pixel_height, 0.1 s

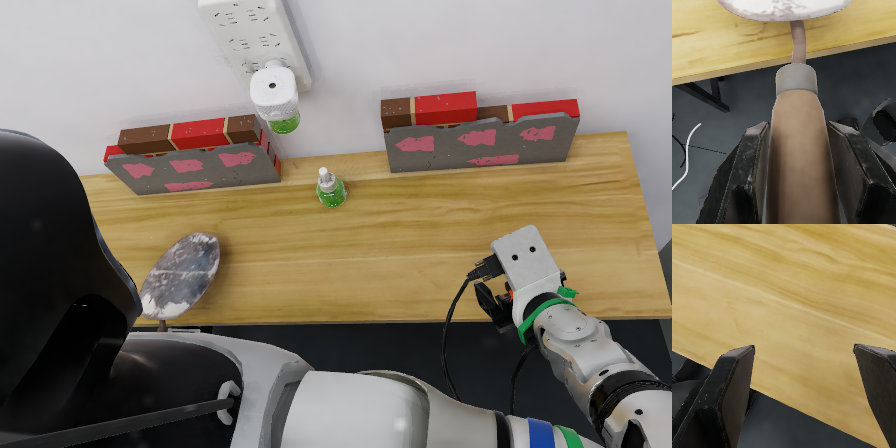R 85 626 228, -28 68 68, 93 1 37, 55. L -402 649 142, 17 77 61, 97 -2 -24, 31. Camera 717, -17 88 45, 98 20 0

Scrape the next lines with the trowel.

R501277091500500500501 L103372067498485503469
